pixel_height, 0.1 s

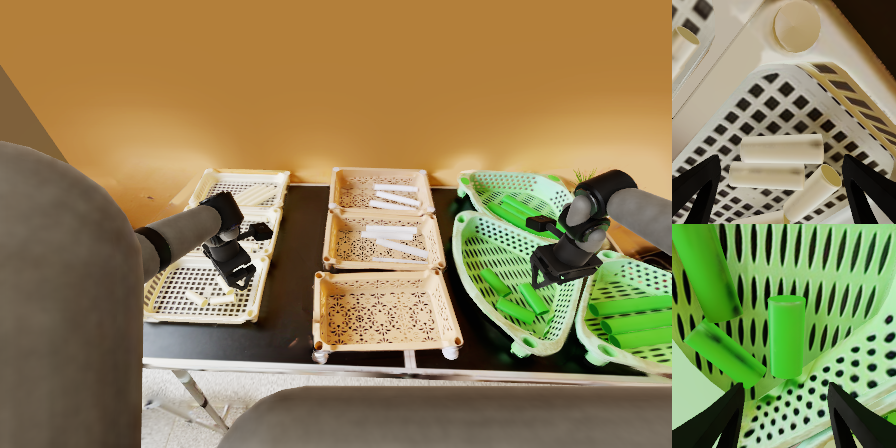R 452 591 405, 0 100 -1, 98 0 21, 52. L -235 640 454, -1 100 0, 66 0 -76, 77. Base. Camera 677, 0 72 70, 100 0 0

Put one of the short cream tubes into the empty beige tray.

R548282086500500500501 L236279025500500500501 B500500500
